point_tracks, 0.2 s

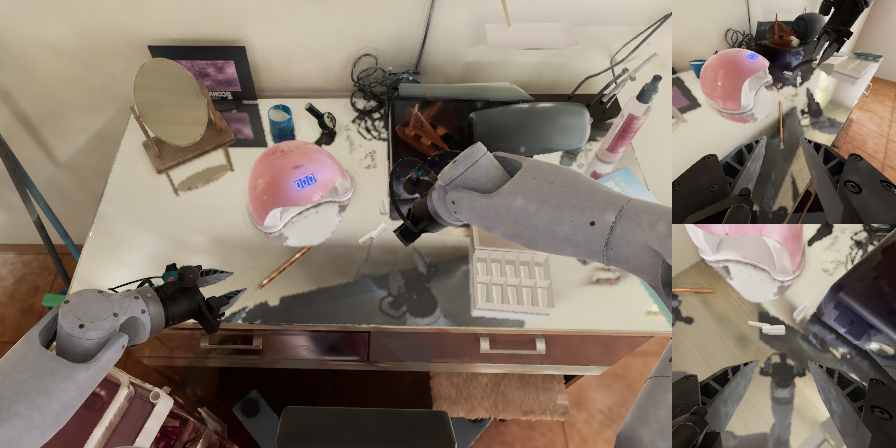R 140 4 934, -24 24 94, 72 -61 33, 57. L -178 108 875, 65 -18 73, 66 62 -43, 39. Camera 860, -4 -53 -84
0: (438.3, 209.2, 0.821)
1: (396.7, 239.1, 0.921)
2: (424.4, 214.0, 0.947)
10: (173.0, 306.3, 0.787)
11: (244.0, 297.0, 0.863)
12: (224.7, 274.2, 0.888)

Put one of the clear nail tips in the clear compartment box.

0: (426.0, 205.4, 0.833)
1: (387.6, 237.2, 0.932)
2: (414.5, 212.2, 0.959)
10: (172.9, 305.9, 0.787)
11: (244.0, 296.6, 0.862)
12: (224.6, 273.6, 0.888)
